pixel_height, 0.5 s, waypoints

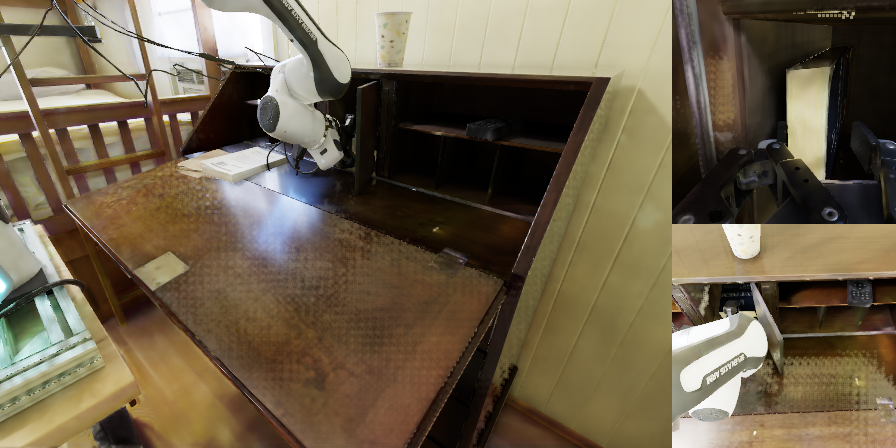R 74 248 912, 62 40 68, 27 -92 30, 52. Camera 285, 0 47 88, 100 1 0

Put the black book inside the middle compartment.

R354149043500500500499
